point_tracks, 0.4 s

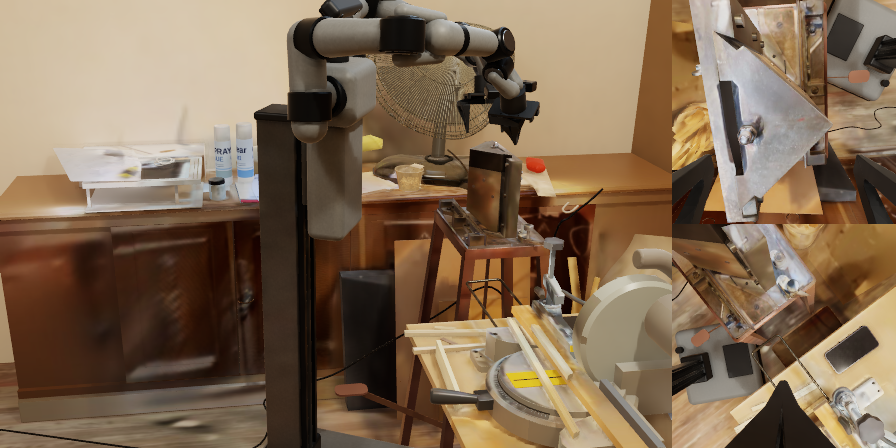R 417 -196 1858, 20 74 65, 87 17 -47, 0. L 388 -250 2091, 1 99 12, -100 2 -7, 89. Base. Camera 879, 0 -94 -34
0: (512.8, 96.2, 1.780)
1: (511.7, 139.1, 1.862)
2: (520.1, 140.2, 1.853)
10: (485.4, 81.5, 2.076)
11: (464.2, 128.5, 2.087)
12: (505.5, 127.9, 2.095)
base: (0.000, 0.000, 0.000)

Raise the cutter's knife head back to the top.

0: (513.1, 96.3, 1.778)
1: (511.9, 139.2, 1.860)
2: (520.3, 140.2, 1.851)
10: (484.9, 84.4, 2.068)
11: (465.6, 132.3, 2.078)
12: (506.4, 129.9, 2.092)
